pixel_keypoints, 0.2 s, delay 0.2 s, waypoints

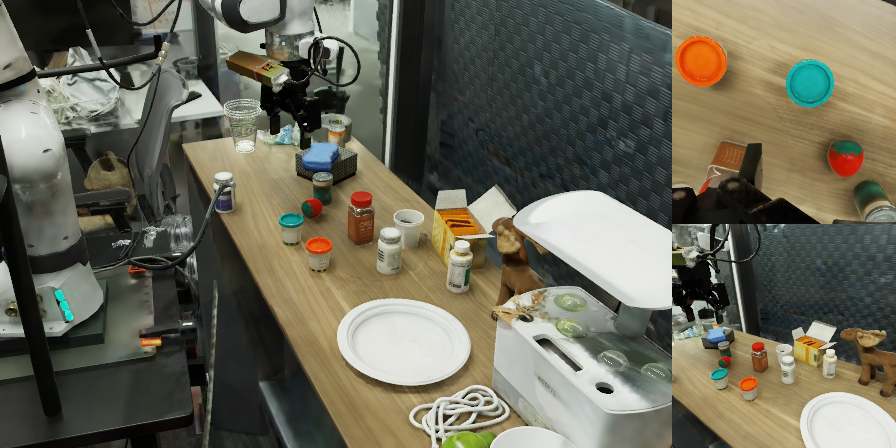R -88 -158 1320, -3 87 50, -68 -39 63, 83. Camera 745, 1 -87 -50

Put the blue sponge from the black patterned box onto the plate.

R465284550484380554446359544
